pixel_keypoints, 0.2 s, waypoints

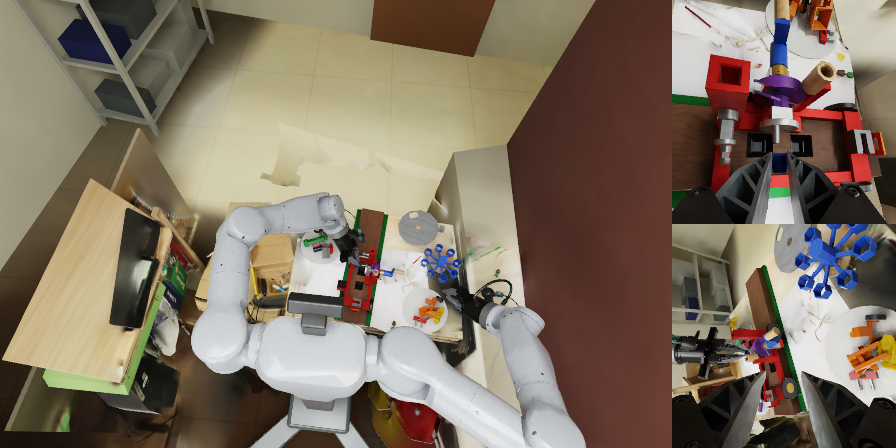R 338 215 1184, -49 -19 85, 53 71 46, 27. L 71 136 1359, 42 71 56, -19 67 -72, 11. Camera 1355, 2 -48 -88

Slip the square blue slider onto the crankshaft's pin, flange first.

R642627500606597498613614502 L507522501520560503522554498
